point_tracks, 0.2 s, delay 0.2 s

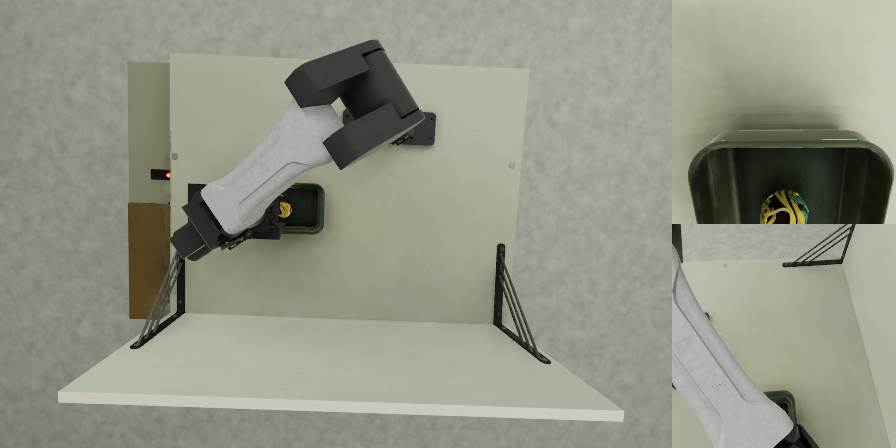R -110 -30 668, 2 -10 100, 4 -99 -10, 56. Camera 717, 1 8 -100
0: (270.3, 213.4, 0.549)
1: (282.5, 228.0, 0.672)
2: (283.5, 191.4, 0.665)

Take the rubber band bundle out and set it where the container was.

0: (273.0, 212.7, 0.569)
1: (284.1, 227.3, 0.692)
2: (285.0, 191.8, 0.685)
